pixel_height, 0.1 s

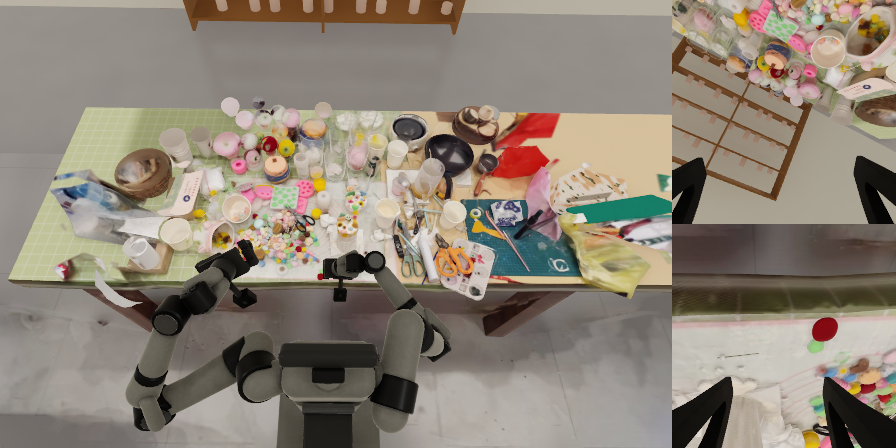R 14 1274 535, -16 96 25, -99 -15 -5, 57. L -243 874 419, 2 63 78, -87 39 -29, 89. Camera 1348, 1 87 50, 100 -1 0

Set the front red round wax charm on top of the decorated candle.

R330270070497503495501
